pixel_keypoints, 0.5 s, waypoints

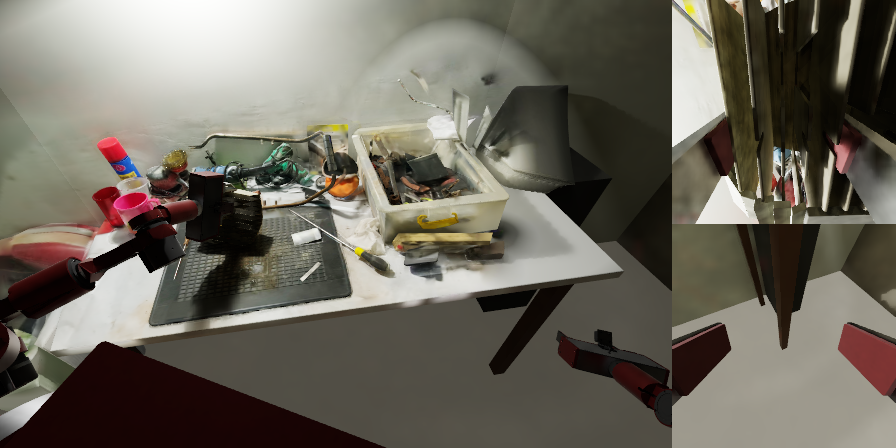R 604 290 782, 25 -1 97, 95 17 -24, 92. L -292 -66 882, 24 -20 95, -18 95 25, 54. Base. Head 18 42. Camera 672, -3 -73 -68

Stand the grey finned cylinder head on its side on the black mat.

R774708500720668500772685500 L358516477388488460387472459 B500500501 E499498
